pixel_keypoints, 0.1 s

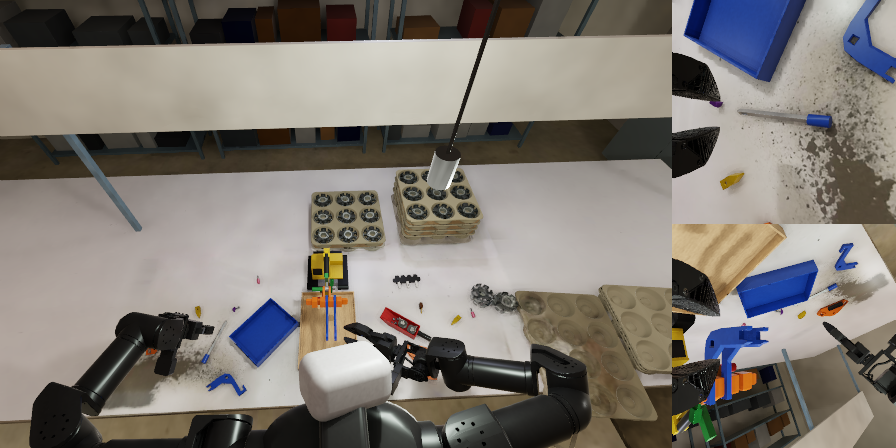R 34 357 1063, -87 -20 46, -2 -90 -43, 44. L -462 371 1162, 8 29 95, -98 -17 14, 25. Camera 1258, 0 -64 -77

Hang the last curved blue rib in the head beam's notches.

R544683500511676502510650498 L362680503372683498381692493
